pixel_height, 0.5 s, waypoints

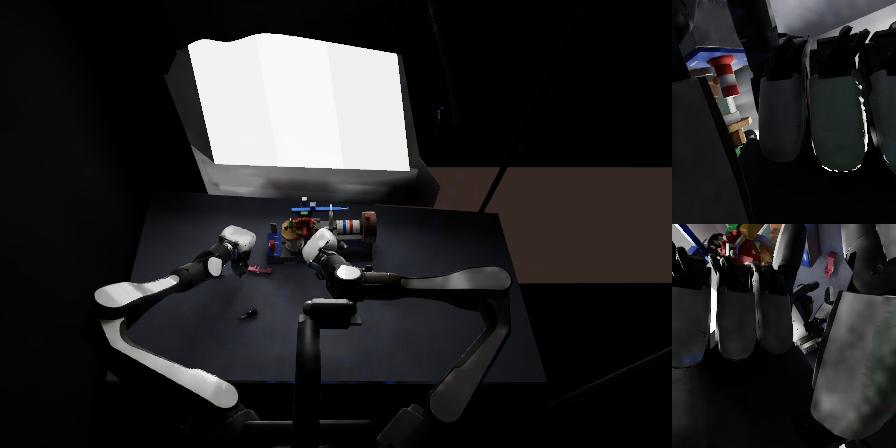R 10 961 519, 0 100 1, 45 1 -89, 31, tips 29 101 70, 32 45 75, 19 75 5, 35 73 -7, 50 72 -24. L -261 1101 607, 49 87 -6, 11 1 99, 19, tips 38 -101 66, 37 -55 68, 19 -76 8, 34 -73 -5, 46 -74 -24. Camera 1137, 1 82 57, 100 -2 0

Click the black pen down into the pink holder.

R334269176500500500497t500501500i500499500r500500500 L250268012500500500506t500501500i500500500m500500500
